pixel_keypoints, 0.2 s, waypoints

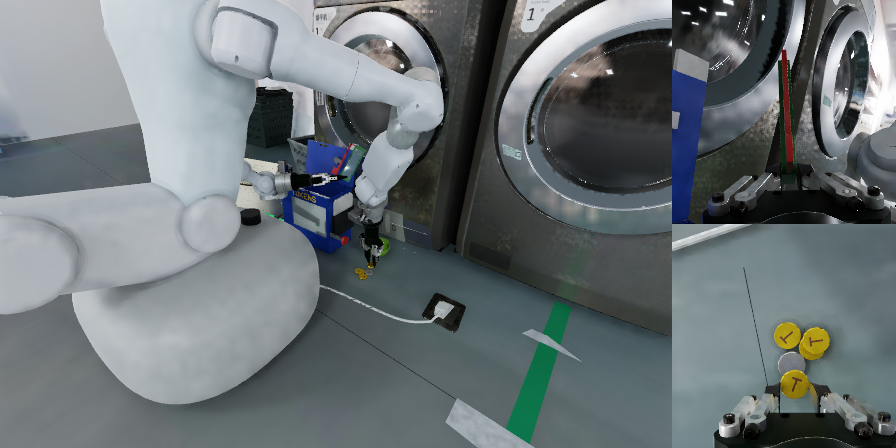R 126 138 1162, 6 83 55, -60 -41 69, 27. L 31 -165 1152, 98 -6 -17, -15 24 -96, 13. Camera 728, 0 -87 -49

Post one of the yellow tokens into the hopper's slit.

R529518475536558493528551484 L476434500508431505509429495
